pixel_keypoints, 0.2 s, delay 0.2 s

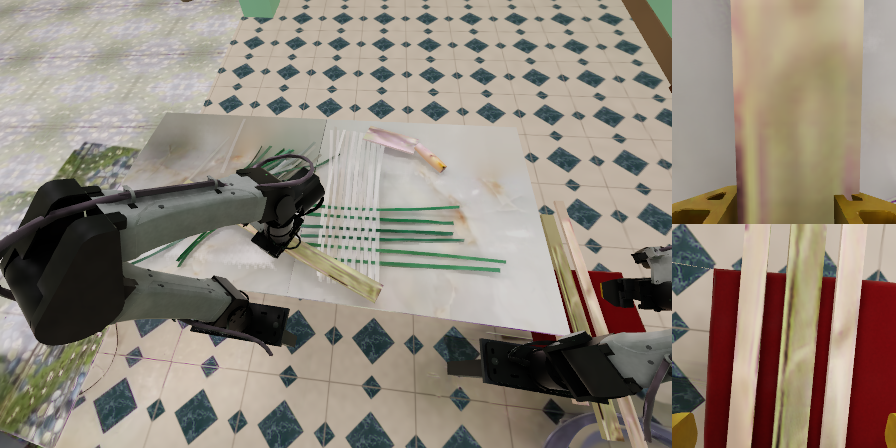R 688 151 633, 10 5 99, 99 -7 -9, 76. L -140 39 644, -21 30 93, 51 -77 37, 32. Camera 619, -7 -48 -88

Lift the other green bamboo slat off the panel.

R857593401769584423822577414 L443504505444521494439531512
